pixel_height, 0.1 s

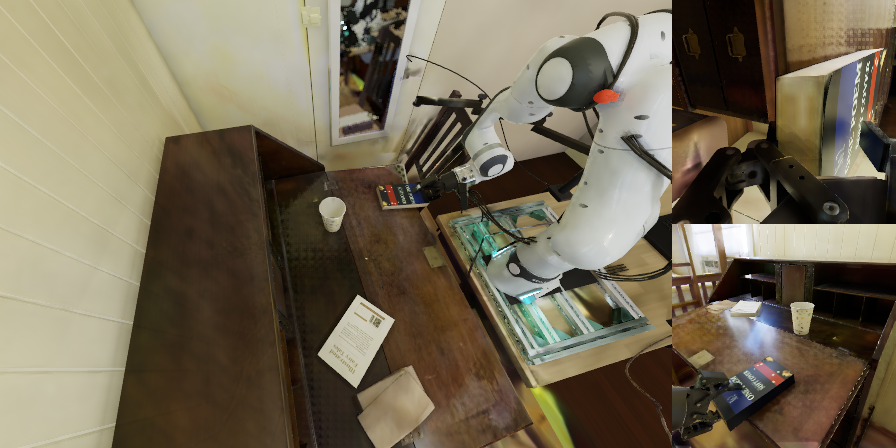R 333 765 612, -87 48 -10, -48 -88 -5, 66. Camera 746, 1 85 52, 100 -1 0

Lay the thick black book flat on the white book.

R421188032499500497492
